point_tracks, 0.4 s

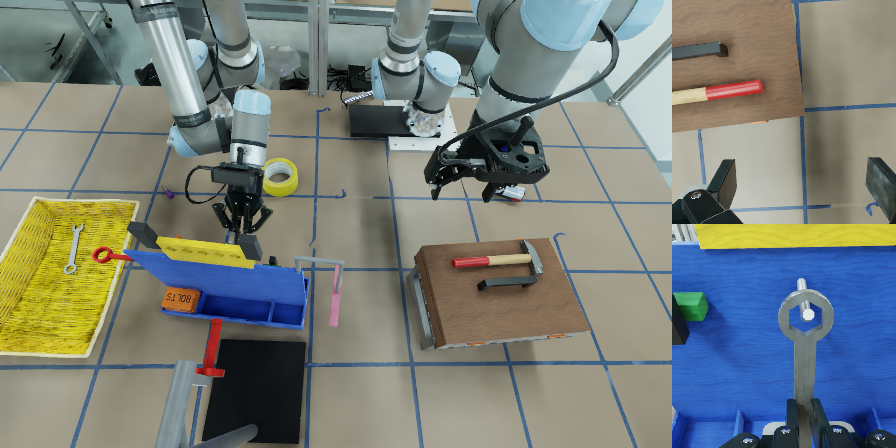R -214 43 704, -12 99 10, -99 -12 0, 13. L 220 -46 563, -4 59 81, -100 -4 -1, 87. Camera 813, 5 -48 -87
0: (245.2, 189.6, 0.692)
1: (247.7, 244.1, 0.704)
2: (233.2, 242.4, 0.704)
10: (487.7, 145.2, 0.466)
11: (429.3, 196.9, 0.562)
12: (488.9, 199.7, 0.563)

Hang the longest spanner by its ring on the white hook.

0: (244.7, 197.8, 0.697)
1: (243.2, 252.1, 0.700)
2: (234.3, 251.0, 0.700)
10: (487.8, 145.2, 0.466)
11: (429.3, 196.9, 0.562)
12: (488.9, 199.6, 0.563)
